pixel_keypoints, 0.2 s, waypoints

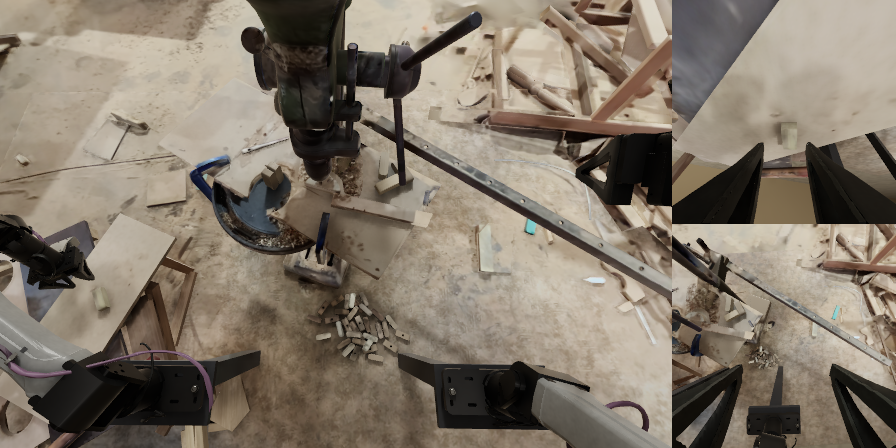R 343 -59 342, 1 -15 99, 100 3 -1, 90. L -678 150 770, 9 61 79, 89 -41 21, 42. Camera 612, 1 -35 -94

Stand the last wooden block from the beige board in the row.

R899419500 L208555498264583492236602492
